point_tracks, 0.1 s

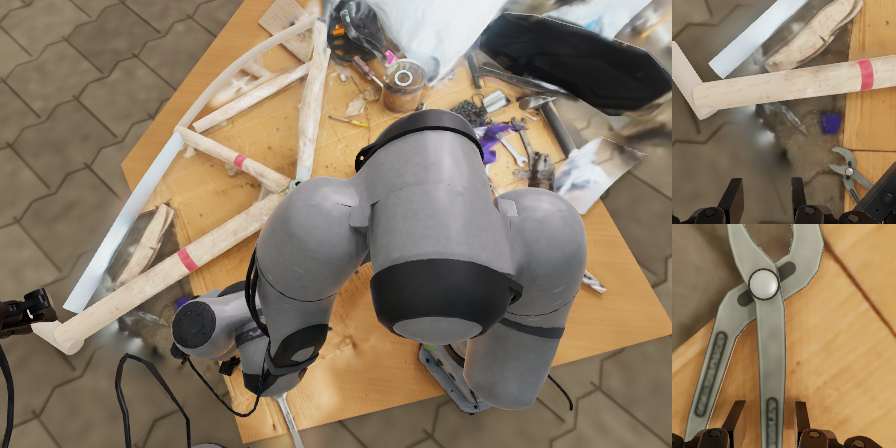R -209 276 898, 0 36 93, 26 -90 35, 33. L -441 141 576, -8 21 98, 89 -44 16, 33. Camera 951, 0 -36 -93
0: (231.8, 339.8, 0.786)
1: (240.6, 356.3, 0.888)
2: (248.6, 333.0, 0.907)
10: (-32.9, 323.3, 0.459)
11: (53.9, 311.6, 0.581)
12: (17.2, 328.9, 0.572)

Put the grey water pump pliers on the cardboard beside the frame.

0: (232.2, 339.6, 0.784)
1: (241.2, 355.9, 0.887)
2: (249.2, 332.5, 0.906)
10: (-33.0, 323.4, 0.459)
11: (53.9, 311.7, 0.580)
12: (17.0, 329.0, 0.572)
